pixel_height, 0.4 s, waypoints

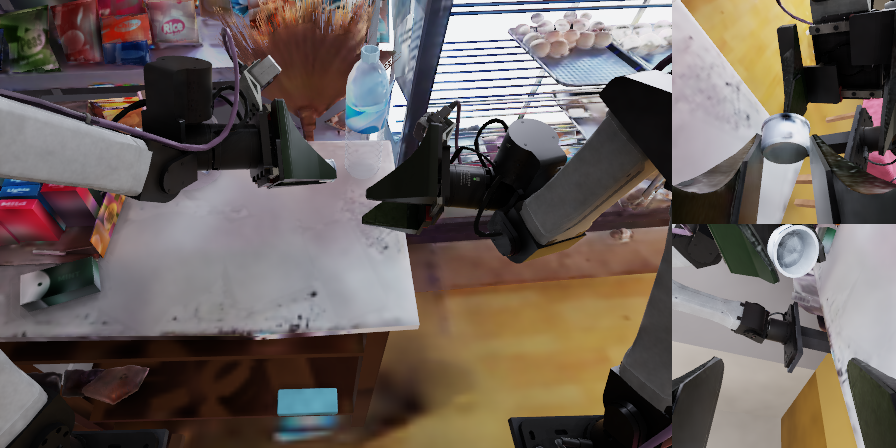R 57 417 367, -100 -2 9, 1 94 33, 87. L -13 406 413, 91 25 32, 39 -75 -53, 31. Camera 546, 1 78 62, 100 -2 0

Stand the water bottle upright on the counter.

R389194117545516491499 L341148162438466511469
